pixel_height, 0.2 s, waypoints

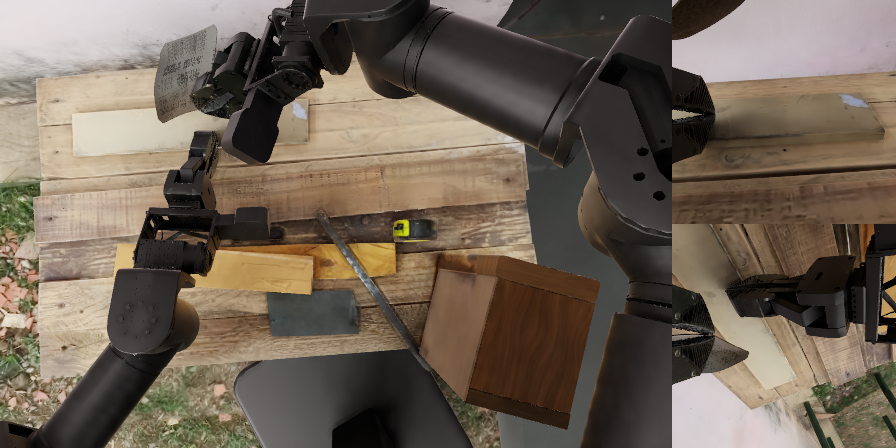R -195 619 224, -66 75 -1, -71 -62 32, 3. L -219 731 211, 4 54 84, -2 84 -53, 0. Camera 758, 0 100 8, 100 0 0

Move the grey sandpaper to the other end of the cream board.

R230109134500496503497 L212138021498500500500
